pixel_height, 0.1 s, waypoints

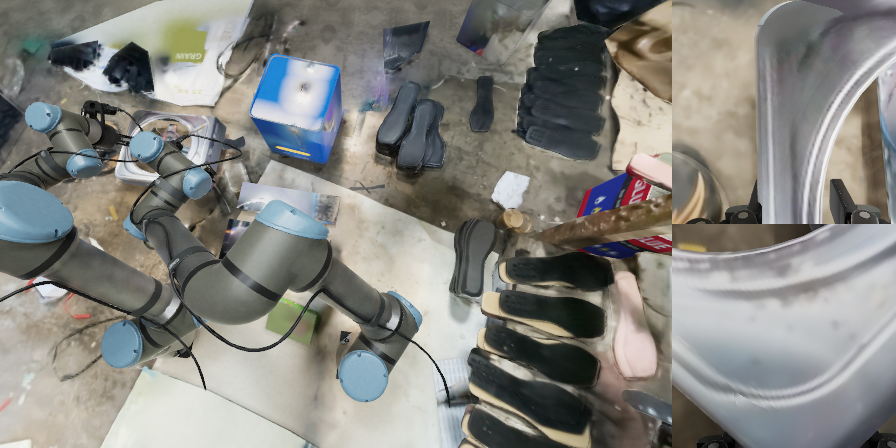R -505 916 357, -5 100 7, 80 0 60, 67. L -768 903 517, 3 95 30, 99 1 -15, 45. Camera 980, -5 97 23, 100 5 0

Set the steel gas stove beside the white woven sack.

R204186061501501500477 L136145072500501499478
